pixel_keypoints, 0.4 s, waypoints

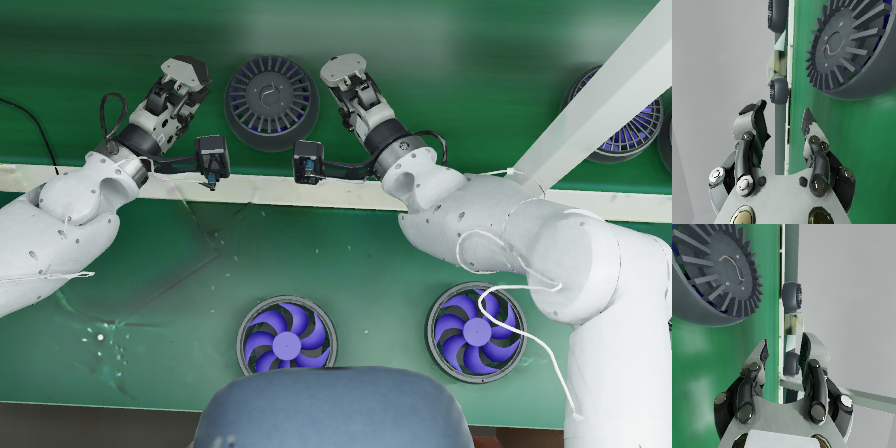R 0 -202 1220, -53 -75 39, -1 -45 -89, 44. L -186 -194 1220, 55 -75 37, 2 45 89, 45. Camera 1288, 0 -16 -99

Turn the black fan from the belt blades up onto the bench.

R546384535499313534497270533 L317390535375320535368276533
